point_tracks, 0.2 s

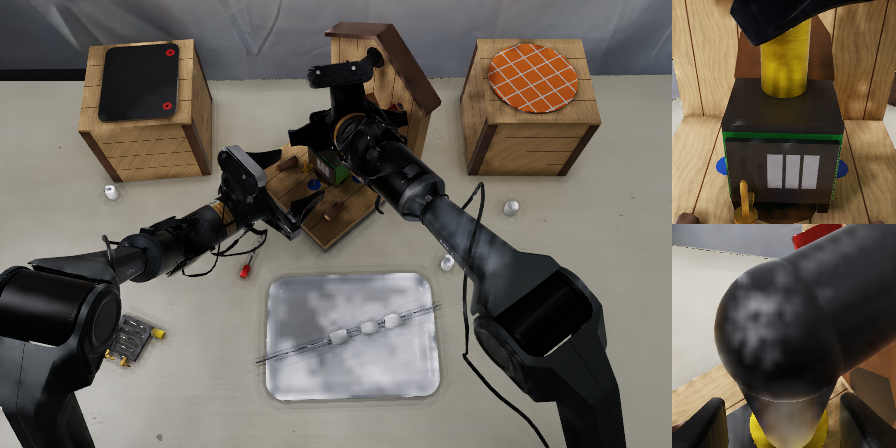R 5 -155 832, -15 -33 93, 98 -19 9, 45. L -63 -72 856, 71 -46 53, 68 66 -33, 91. Camera 852, -1 -45 -89
0: (354.2, 134.3, 0.720)
1: (318.0, 123.5, 0.829)
2: (360.7, 115.9, 0.835)
10: (231.8, 212.0, 0.792)
11: (319.3, 200.4, 0.838)
12: (272.1, 154.6, 0.875)

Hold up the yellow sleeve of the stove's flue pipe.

0: (355.1, 133.8, 0.720)
1: (324.1, 122.0, 0.830)
2: (356.9, 116.3, 0.834)
10: (231.8, 212.0, 0.792)
11: (319.2, 200.4, 0.838)
12: (272.2, 154.8, 0.875)
